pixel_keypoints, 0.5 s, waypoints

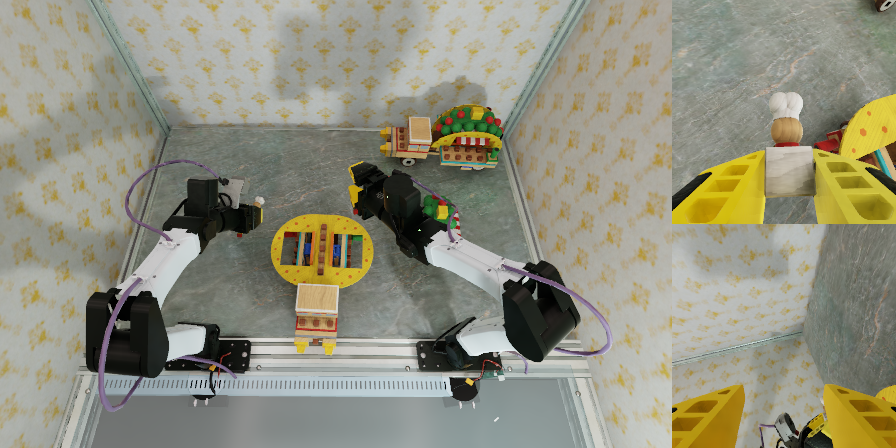R 41 -106 879, -55 -57 61, 3 72 70, 53. L -215 -29 950, 43 -16 89, 90 13 -41, 27. Camera 954, 1 -49 -87

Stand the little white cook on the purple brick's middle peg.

R549475500517413497517453503 L395478506439464488434458477
